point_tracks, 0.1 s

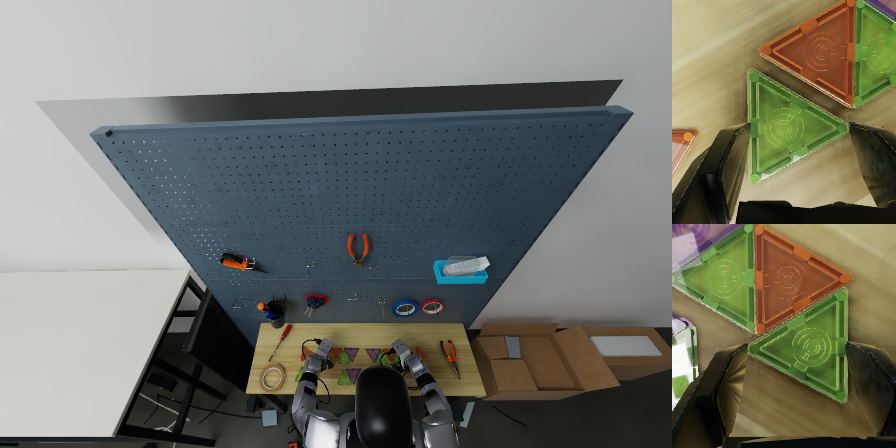R 269 596 1097, -23 41 88, 86 -34 38, 59. L -41 598 1111, 29 41 87, 85 30 -43, 59. Camera 1237, -4 -69 -73
0: (411.8, 363.6, 0.991)
1: (391.0, 366.6, 1.082)
2: (404.9, 356.6, 1.112)
10: (316.8, 362.0, 1.007)
11: (334.2, 365.0, 1.094)
12: (319.1, 355.5, 1.128)

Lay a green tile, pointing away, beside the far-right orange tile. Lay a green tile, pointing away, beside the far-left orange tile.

0: (412.9, 362.8, 0.992)
1: (392.7, 365.0, 1.085)
2: (405.7, 355.9, 1.112)
10: (316.7, 361.1, 1.007)
11: (333.6, 363.7, 1.096)
12: (319.7, 355.0, 1.127)
